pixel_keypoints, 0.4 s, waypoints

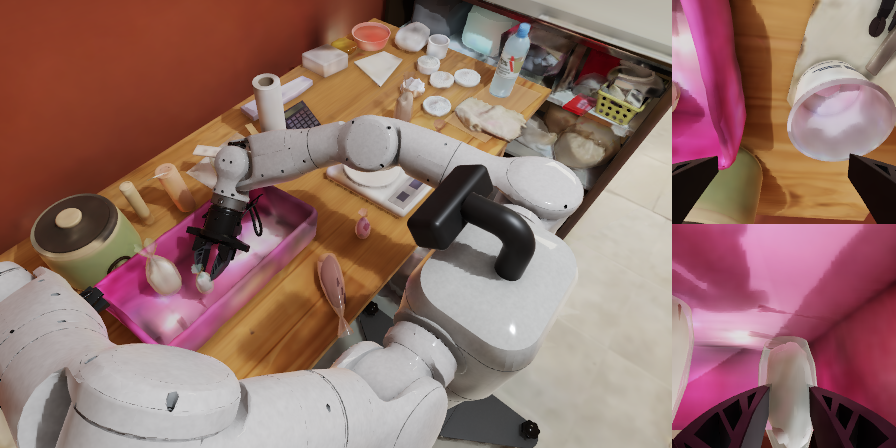R -285 113 877, -29 96 2, 93 28 -21, 21. L -453 186 684, -34 34 88, -58 66 -48, 89. Camera 868, 0 -59 -81

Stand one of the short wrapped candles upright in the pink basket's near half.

R389508524369582523380588526 L216650500205703498265624502
